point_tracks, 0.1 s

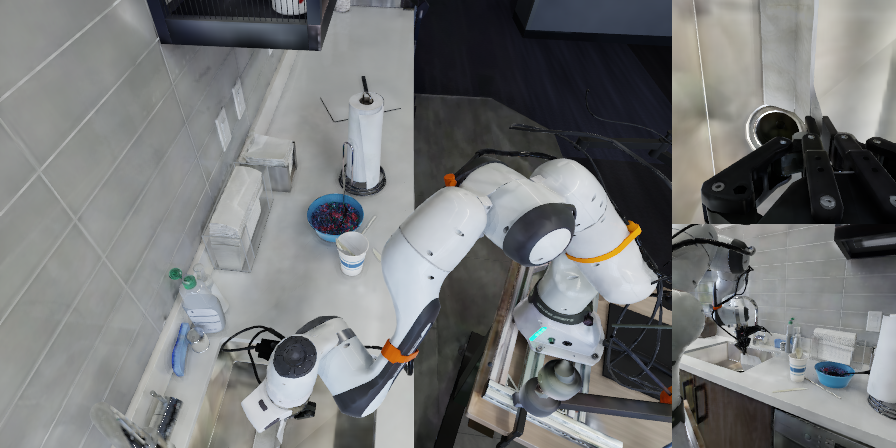R -118 429 906, -16 63 76, 98 19 5, 9. Camera 1157, 0 -65 -76
0: (287.0, 398.9, 0.815)
1: (277.1, 413.8, 0.905)
2: (289.7, 415.9, 0.907)

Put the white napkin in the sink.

0: (284.4, 405.4, 0.845)
1: (273.8, 419.0, 0.935)
2: (282.4, 420.7, 0.937)
